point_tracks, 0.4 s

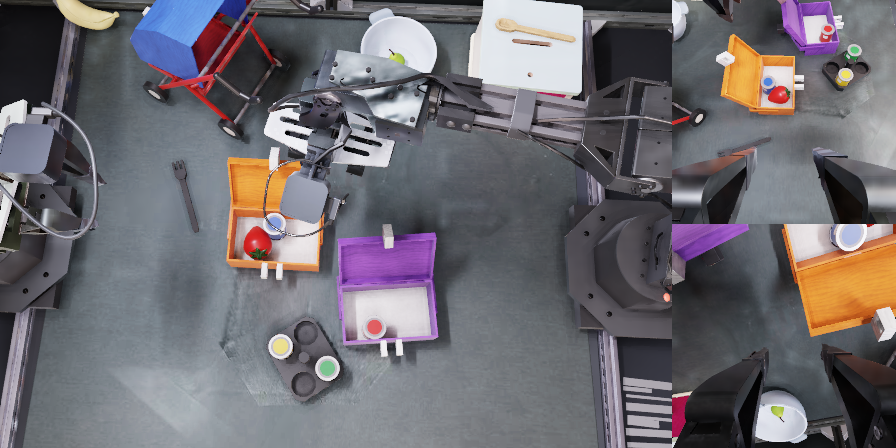R -4 -82 827, 1 29 96, -96 -27 9, 40. L -275 -26 705, 61 21 76, -2 97 -25, 42. Camera 939, 1 -26 -97
0: (331.0, 121.8, 0.712)
1: (354.8, 168.2, 0.824)
2: (311.1, 156.3, 0.829)
10: (-20.2, 171.6, 0.614)
11: (87.9, 227.8, 0.697)
12: (94.7, 175.0, 0.713)

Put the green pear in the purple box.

0: (391.5, 46.4, 0.733)
1: (402.4, 106.7, 0.844)
2: (364.7, 85.1, 0.853)
10: (-20.1, 171.5, 0.614)
11: (87.8, 228.0, 0.697)
12: (94.7, 174.8, 0.713)
